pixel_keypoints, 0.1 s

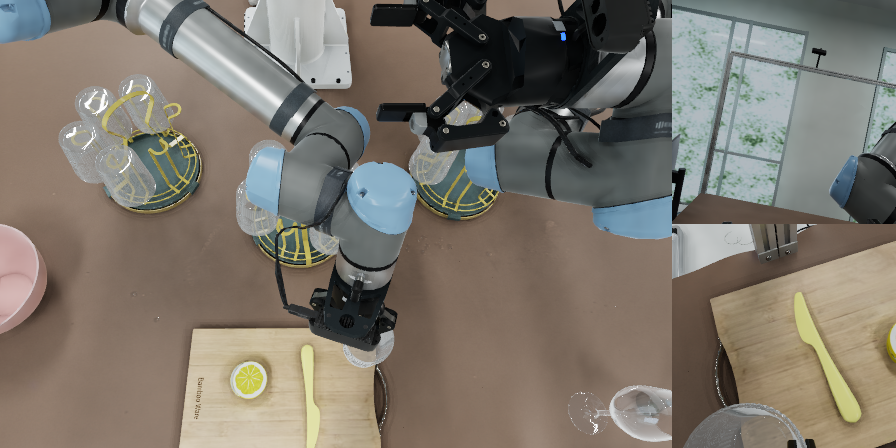R 17 176 686, -11 69 72, -95 -27 12, 9. L 32 -136 363, -100 2 -8, -4 -98 21, 88. Camera 815, 7 -41 -91

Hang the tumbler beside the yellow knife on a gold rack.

R522596462516667467504661466 L673261499
